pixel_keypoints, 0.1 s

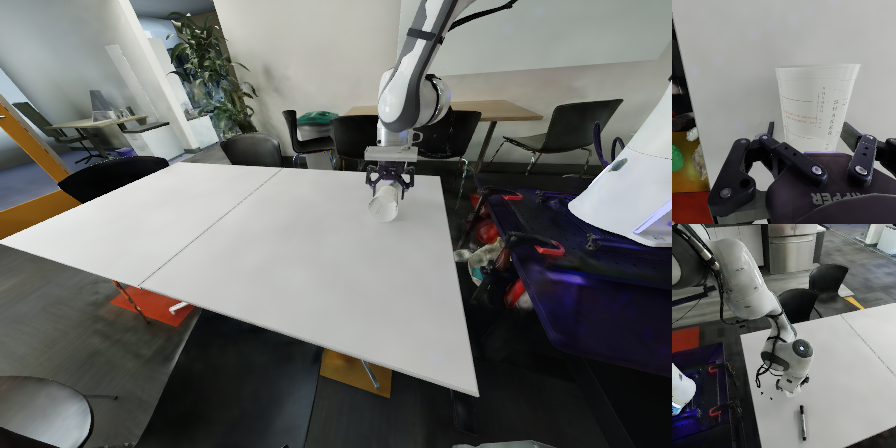R 175 -88 678, 6 86 50, -93 -14 35, 88. Camera 404, -8 -79 -61

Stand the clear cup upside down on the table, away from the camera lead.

R556402525567461491534456488
